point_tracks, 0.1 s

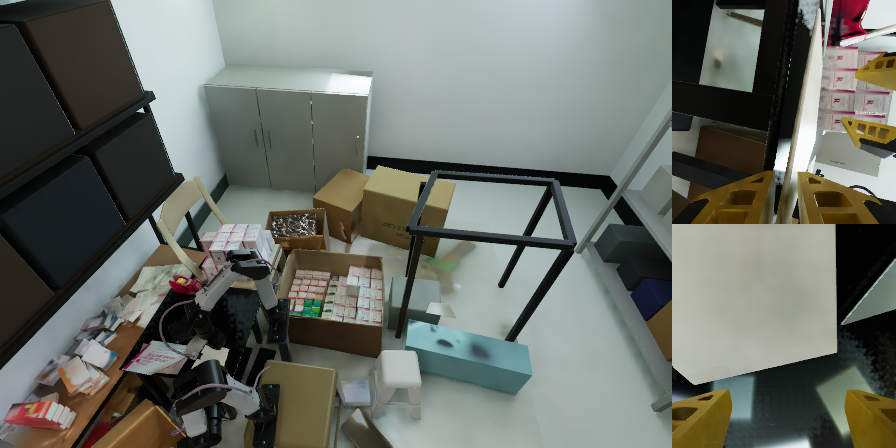R -484 456 1333, -6 65 75, -91 -35 23, 59. L -439 597 1229, -30 -37 88, -14 -89 -42, 10. Camera 1300, 0 -74 -67
0: (204.3, 328.5, 1.243)
1: (219.7, 345.9, 1.324)
2: (202.9, 337.2, 1.342)
10: (212.7, 420.3, 1.124)
11: (212.0, 388.1, 1.223)
12: (214.5, 393.9, 1.236)

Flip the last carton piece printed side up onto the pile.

0: (207.6, 319.1, 1.278)
1: (219.8, 337.4, 1.360)
2: (205.8, 325.1, 1.383)
10: (211.6, 419.5, 1.117)
11: (212.2, 389.1, 1.221)
12: (213.8, 393.2, 1.229)
